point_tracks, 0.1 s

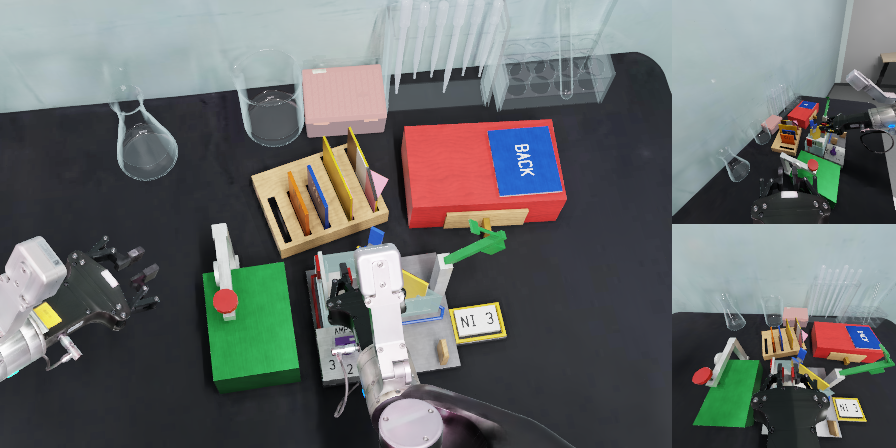R 24 58 1000, -18 -61 78, 98 -16 10, 21. L -210 45 917, 63 -42 66, 66 73 -17, 17. Camera 1084, 0 -42 -91
0: (379.6, 348.4, 0.907)
1: (339.9, 277.0, 0.998)
2: (374.1, 271.2, 1.003)
10: (42.4, 321.9, 0.838)
11: (149.5, 279.6, 0.914)
12: (127.9, 253.8, 0.920)

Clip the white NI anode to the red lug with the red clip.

0: (350.6, 322.3, 0.905)
1: (321.9, 249.9, 0.995)
2: (338.9, 247.1, 0.997)
10: (42.5, 321.9, 0.838)
11: (150.0, 280.1, 0.914)
12: (127.7, 253.3, 0.920)
